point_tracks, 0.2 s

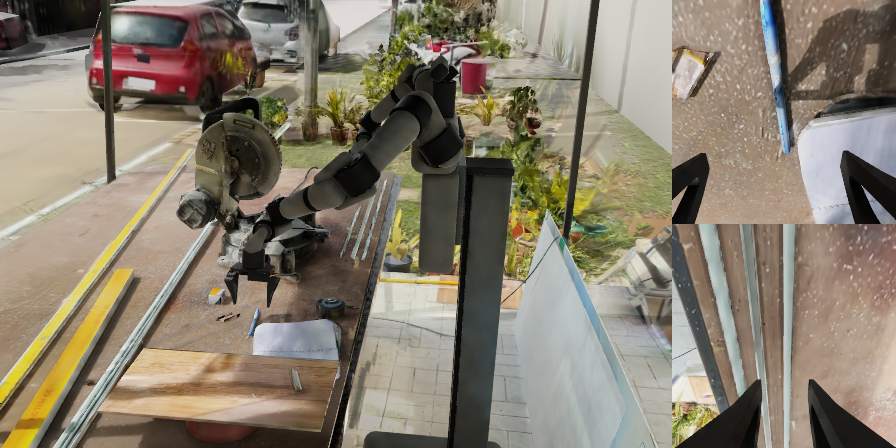R 75 -138 2491, 1 88 47, -99 -5 13, 29. L -214 196 1750, -6 98 17, 99 8 -12, 84. Camera 853, 0 -94 -34
0: (356.8, 155.0, 2.434)
1: (363.6, 186.2, 2.487)
2: (350.0, 185.5, 2.494)
10: (253.6, 255.2, 1.729)
11: (271.9, 303.3, 1.743)
12: (231.9, 299.5, 1.756)

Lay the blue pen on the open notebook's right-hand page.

0: (356.7, 154.9, 2.434)
1: (363.6, 186.1, 2.487)
2: (349.9, 185.5, 2.494)
10: (253.6, 256.1, 1.733)
11: (273.2, 303.6, 1.747)
12: (232.6, 300.8, 1.759)
